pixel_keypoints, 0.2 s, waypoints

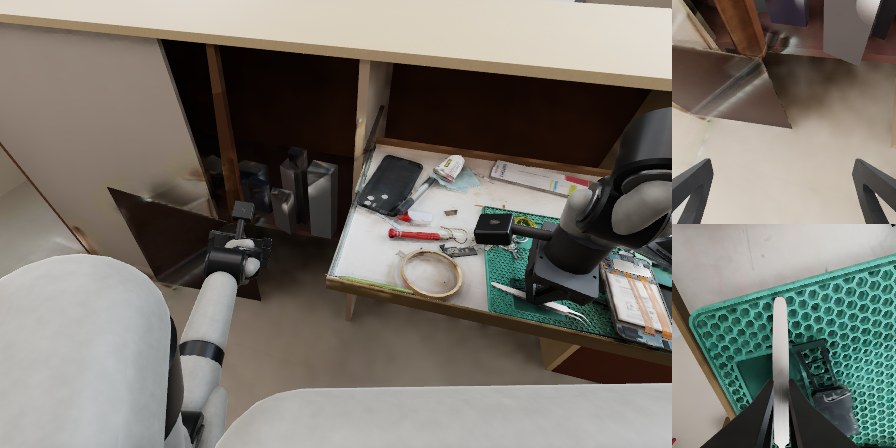R 280 100 467, -2 69 72, 49 -62 61, 9. L -226 53 809, -14 -8 99, 98 15 15, 89. Base. Camera 419, 1 -70 -71

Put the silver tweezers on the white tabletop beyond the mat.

R744522501696615506699599495 L400545500430537500385527500 B500500500
